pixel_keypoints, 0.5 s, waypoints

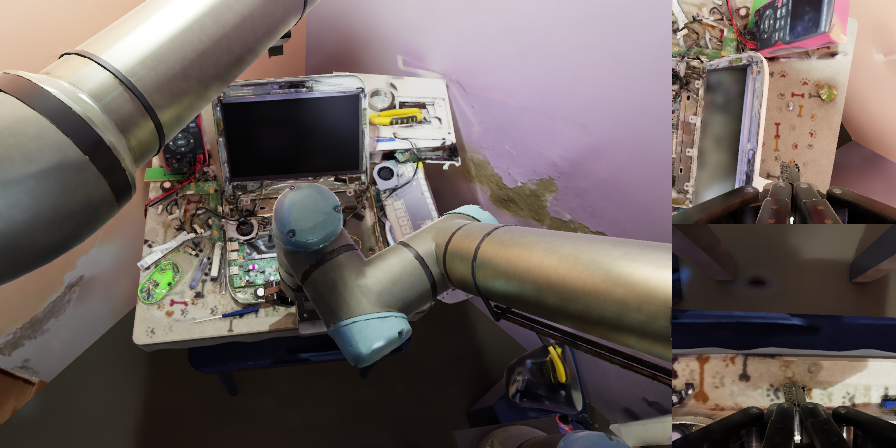R -50 130 775, -7 45 89, -99 11 -14, 2. L -96 -281 750, -8 45 89, -26 -87 42, 1. Camera 767, 8 -45 -89

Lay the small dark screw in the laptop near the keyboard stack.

R472554414477598426465600427 L437139500438231499441242501
